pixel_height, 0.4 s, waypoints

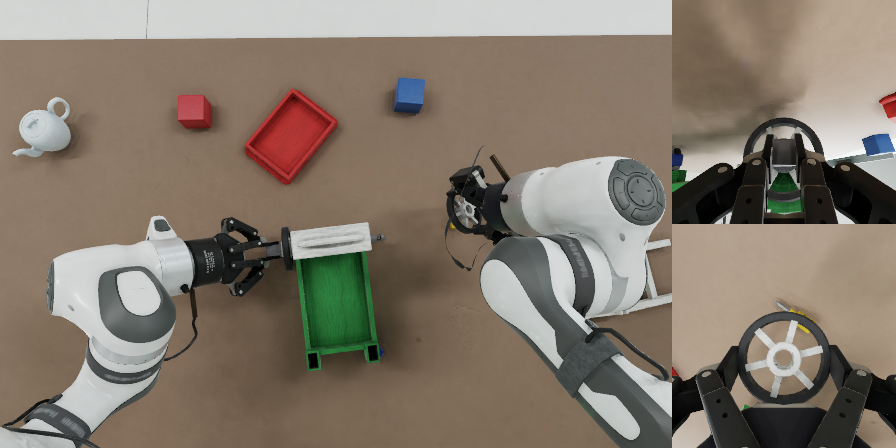R 220 787 114, -25 96 9, 58 22 -78, 80. L -118 817 47, 72 67 18, -12 -12 98, 21. Camera 873, 0 99 12, 100 0 0

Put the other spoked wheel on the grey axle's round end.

R431226073464523567460 L272251056500500500479
